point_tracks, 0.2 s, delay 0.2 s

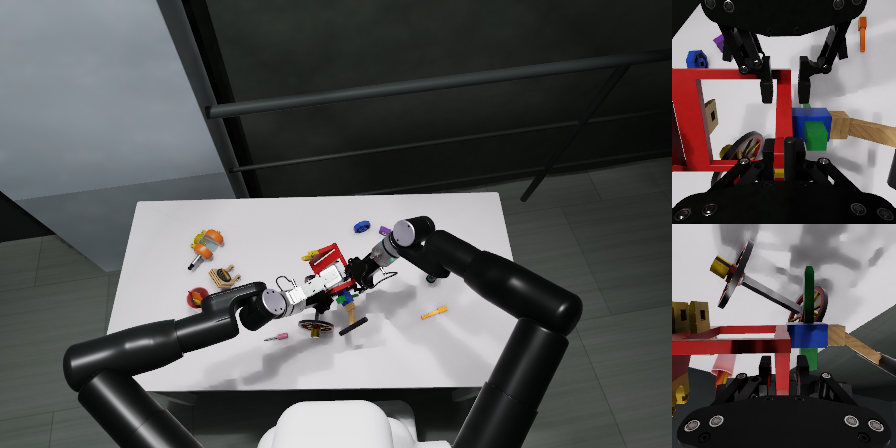R 34 153 1121, -53 55 64, 46 83 -32, 20. L -17 177 1116, 55 -1 83, 46 84 -30, 12. Camera 1277, 0 -46 -89
0: (376.6, 260.1, 1.044)
1: (345.4, 276.3, 1.128)
2: (352.8, 289.8, 1.115)
10: (300.7, 299.8, 1.016)
11: (332.4, 298.2, 1.111)
12: (326.8, 287.3, 1.121)

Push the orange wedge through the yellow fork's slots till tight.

0: (395.9, 257.8, 1.040)
1: (363.0, 272.4, 1.127)
2: (371.7, 288.7, 1.111)
10: (299.5, 298.5, 1.015)
11: (330.3, 295.9, 1.112)
12: (327.1, 288.9, 1.118)
